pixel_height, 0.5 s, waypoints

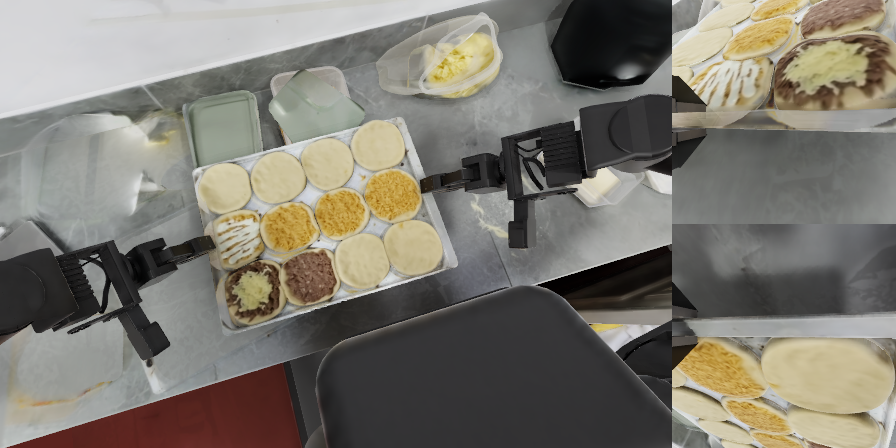R 176 634 245, -72 69 7, -69 -70 -19, 14. L -235 633 130, 56 70 44, -70 68 -21, 13. Camera 754, 0 97 26, 100 0 0

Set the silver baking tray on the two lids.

R397131126500499502486 L185185126501501497487
